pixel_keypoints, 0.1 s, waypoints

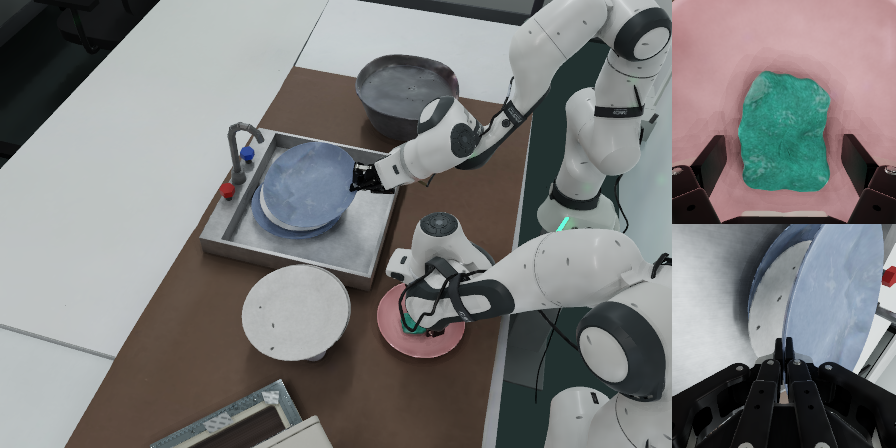R 46 -90 1420, -60 23 76, -78 -39 -50, 4. L 197 218 1333, 3 63 77, -34 -72 60, 82. Camera 1192, 0 -63 -77

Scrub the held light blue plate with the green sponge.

R564417494533443492528440494 L590602502574615503594674500
